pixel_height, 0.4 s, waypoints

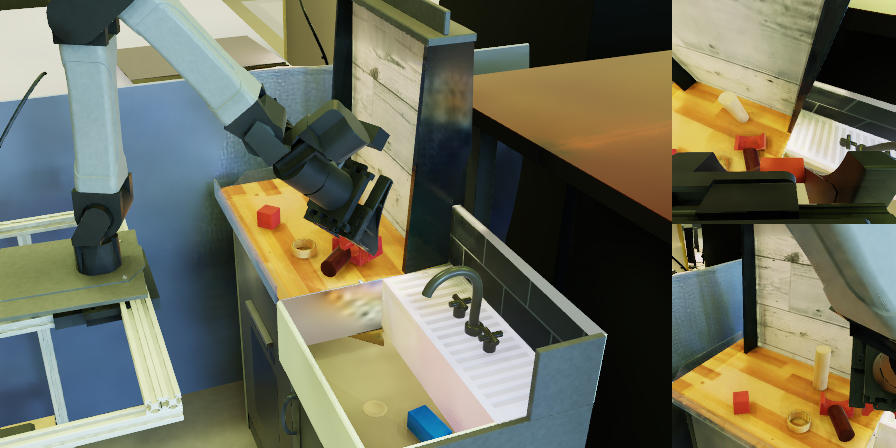R 28 593 1033, 56 67 48, 68 -4 -74, 57. Camera 761, 0 48 88, 100 0 0

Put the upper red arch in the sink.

R374316083501533507459
